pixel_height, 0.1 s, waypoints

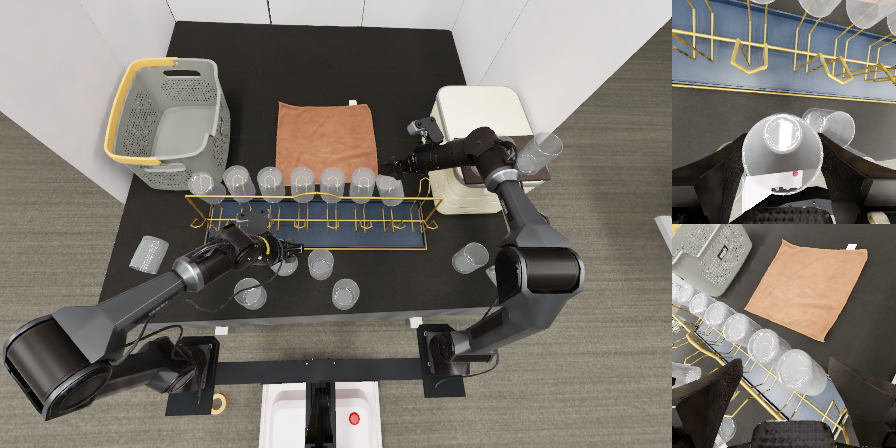R 184 625 441, -55 76 34, 79 33 52, 97. L -113 707 227, 17 95 25, 98 -19 7, 66. Camera 850, 4 92 40, 100 -4 0

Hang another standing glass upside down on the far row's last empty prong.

R395167251476523527501 L287242202488483463489
